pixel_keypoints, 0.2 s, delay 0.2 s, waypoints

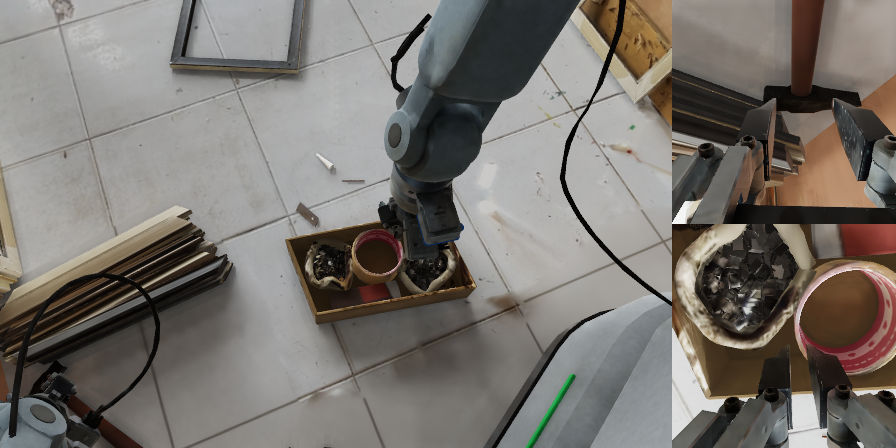R 108 20 839, 0 38 92, -98 17 -7, 12. L -420 252 766, -37 11 92, -56 77 -31, 36. Camera 864, 0 -38 -93

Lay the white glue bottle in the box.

R584439492585486493562492493 L204783500205778501230732499
